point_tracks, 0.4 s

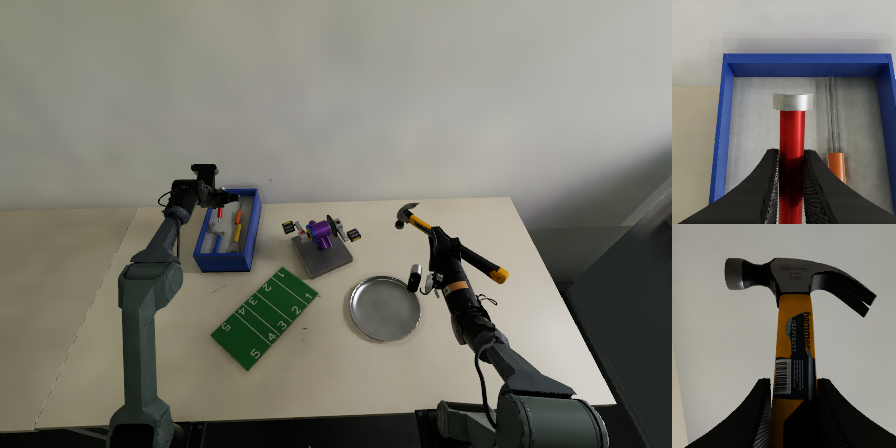R 231 27 776, -12 -75 65, -1 -65 -76, 26. L -363 -73 1045, 0 4 100, 100 0 0, 13. Camera 895, 0 -64 -77
0: (453.1, 280.0, 0.698)
1: (433.2, 241.7, 0.793)
2: (437.4, 229.4, 0.759)
10: (205.3, 195.6, 0.925)
11: (225.5, 200.6, 1.045)
12: (215.1, 200.6, 1.045)

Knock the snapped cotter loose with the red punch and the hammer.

0: (453.1, 280.0, 0.698)
1: (434.4, 238.4, 0.784)
2: (436.2, 233.0, 0.768)
10: (206.5, 199.9, 0.960)
11: (224.9, 204.6, 1.080)
12: (216.1, 204.7, 1.080)
